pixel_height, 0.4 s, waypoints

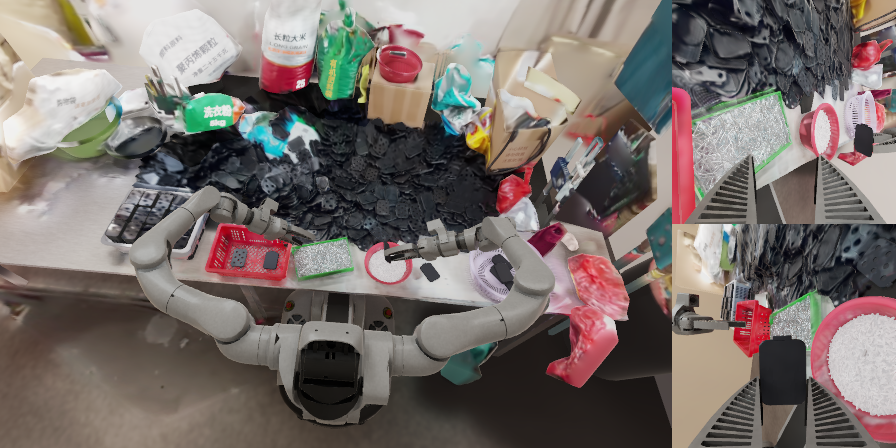R 209 1161 613, -87 50 5, 50 86 9, 51. L -107 1167 679, 75 67 2, 66 -74 -12, 70. Camera 1346, 1 84 54, 100 -1 0

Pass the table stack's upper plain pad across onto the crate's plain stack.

R367253203489513549496 L328242196487508447502
